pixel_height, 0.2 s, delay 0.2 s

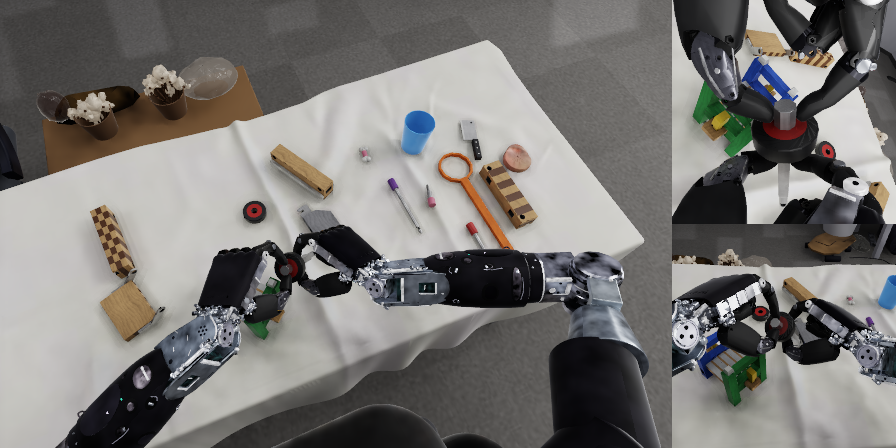R -59 636 250, -81 56 18, -18 -52 84, 9, tips 27 26 141, 16 58 139, 2 26 75, -14 30 76, -32 34 79. L -68 598 226, 55 66 52, -18 -51 84, 14, tips -15 29 139, -5 67 134, 6 33 70, 22 35 69, 39 39 69. Camera 764, 1 89 45, 100 -1 0

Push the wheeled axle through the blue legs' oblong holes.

R295264128500500500515t500497501i500504501 L287270166500500500486t500500500r500500500
